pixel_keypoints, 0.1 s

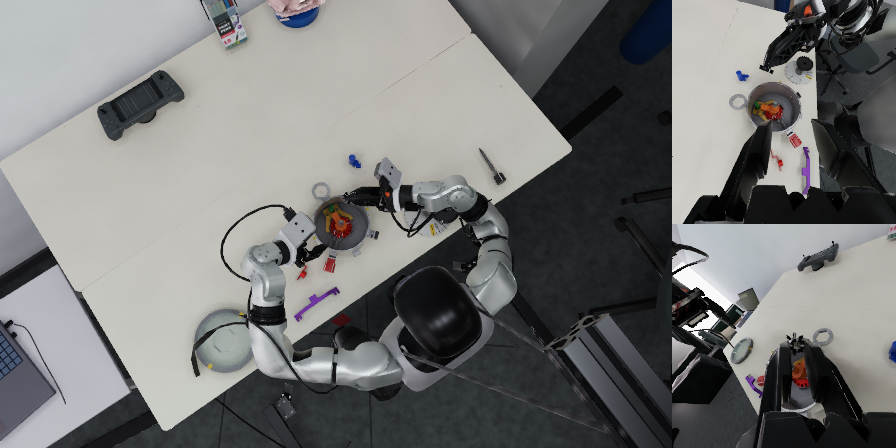R 41 -60 1301, -95 -2 33, 25 -69 68, 13. L -38 30 1248, 66 -24 71, 62 71 -34, 41. Camera 1440, -1 -20 -98

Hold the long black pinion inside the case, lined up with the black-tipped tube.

R567470505511468494512460488 L441531486489530495471490489
